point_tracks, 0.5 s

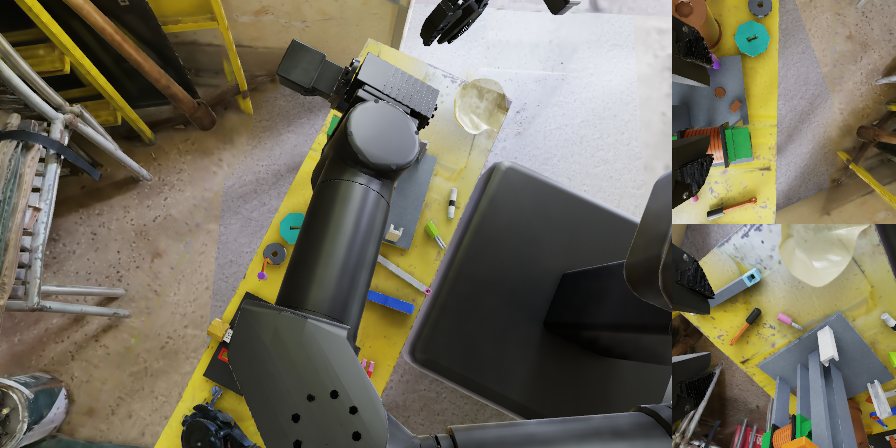R 175 -324 834, -48 48 73, -68 32 -66, 36. L 12 -123 754, -19 7 98, 43 -89 15, 46. Camera 913, 0 -20 -98
0: (484.9, -19.6, 0.747)
1: (444.5, 38.2, 0.852)
2: (427.3, 40.1, 0.815)
10: (362.3, 125.5, 0.637)
11: (352.3, 128.3, 0.759)
12: (334.7, 164.2, 0.749)

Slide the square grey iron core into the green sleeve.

0: (463.9, -9.0, 0.764)
1: (428.6, 39.1, 0.877)
2: (411.9, 47.2, 0.845)
10: (355.4, 179.9, 0.615)
11: (348.3, 172.0, 0.737)
12: (324.7, 207.1, 0.728)
